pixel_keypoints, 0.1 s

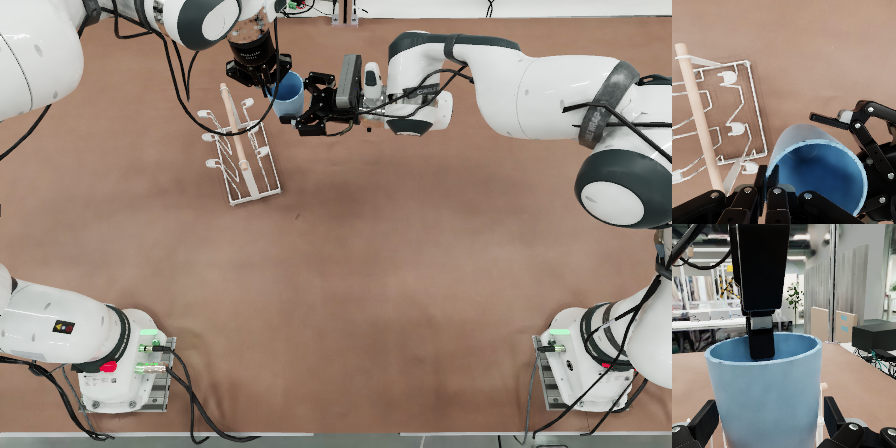R -115 -268 935, -98 -10 16, 15 -92 36, 88. L -144 -280 889, 6 34 94, 99 -11 -3, 6. Camera 1041, 0 -35 -94

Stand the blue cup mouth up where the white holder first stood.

R501326502443351503453291502 L418238493437299494428301494
